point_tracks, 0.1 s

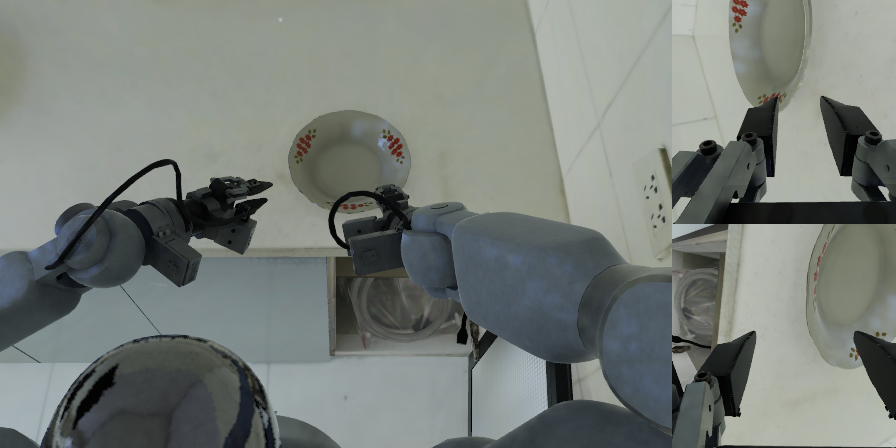R 70 -10 960, -16 -13 98, -18 -97 -16, 65. L -112 -48 971, 59 -26 77, -33 79 52, 30. Camera 1327, 0 -46 -89
0: (402.2, 228.8, 0.842)
1: (386.5, 244.4, 0.967)
2: (377.1, 190.8, 0.953)
10: (206.3, 212.0, 0.879)
11: (259.9, 206.1, 0.984)
12: (268.4, 180.0, 0.958)

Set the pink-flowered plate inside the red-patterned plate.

0: (402.2, 224.5, 0.830)
1: (388.4, 246.4, 0.953)
2: (379.6, 191.5, 0.945)
10: (183.0, 215.3, 0.867)
11: (240.6, 209.1, 0.970)
12: (247.4, 182.0, 0.946)
